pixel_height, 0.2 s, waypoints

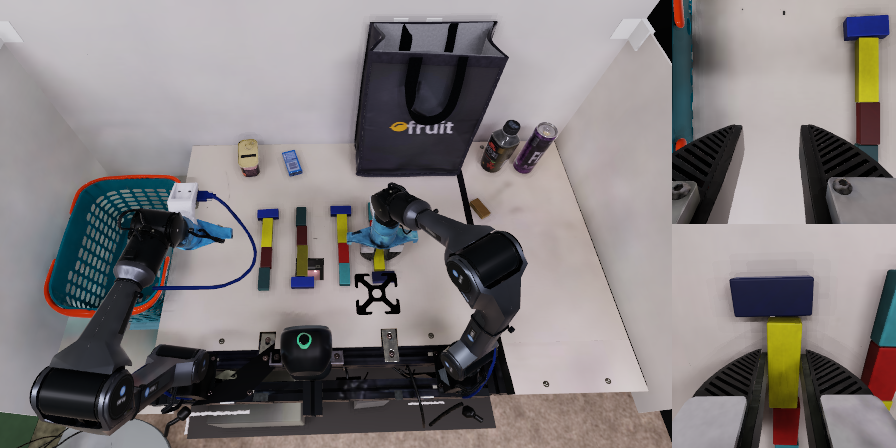R 122 916 429, 0 100 0, -100 0 -4, 26. L -280 793 412, 0 91 41, 100 0 2, 38. Camera 931, 1 87 49, 100 -2 0

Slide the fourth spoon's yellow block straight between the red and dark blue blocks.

R376254013501501500475 L203237138500500500501
